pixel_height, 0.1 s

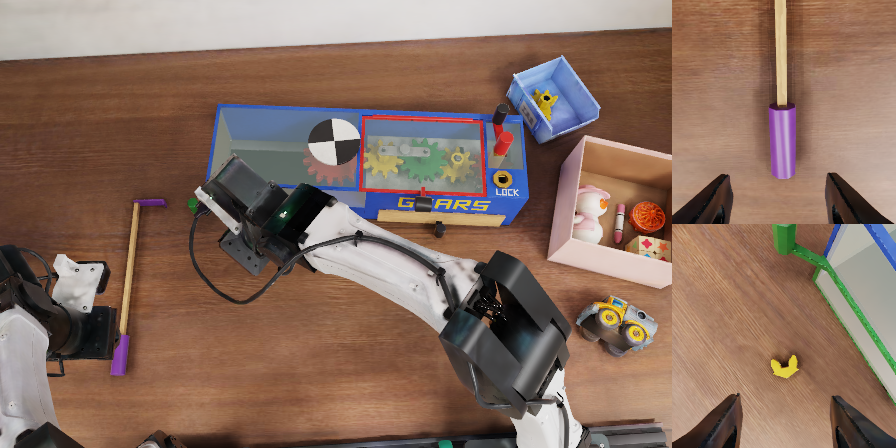R -143 768 291, -40 87 28, 59 1 81, 44. L -350 796 146, 0 99 11, 100 0 2, 45. Camera 885, -1 93 37, 100 1 0

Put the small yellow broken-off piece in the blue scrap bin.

R253246085498487497499 L099338088500500500501
